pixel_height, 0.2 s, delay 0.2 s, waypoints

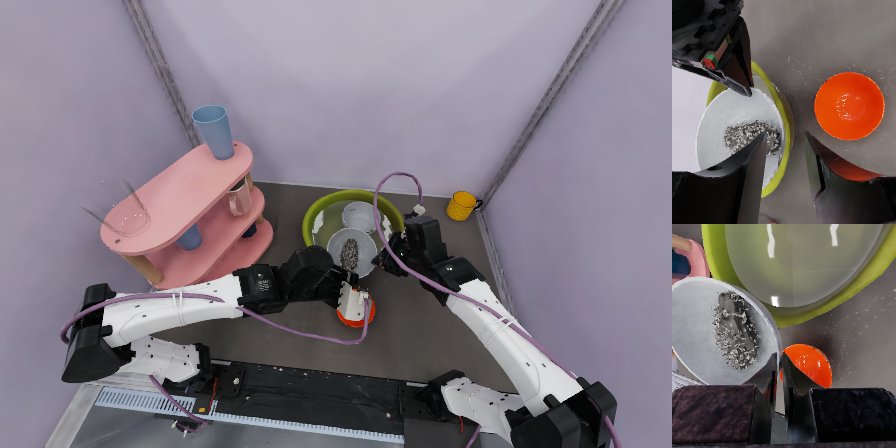R 123 622 368, -34 67 66, 84 53 -11, 4. L 48 608 296, 80 53 26, -17 63 -76, 34. Camera 827, 2 79 62, 100 -2 0

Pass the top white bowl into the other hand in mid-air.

R378260205499501499496 L352279201500498499499
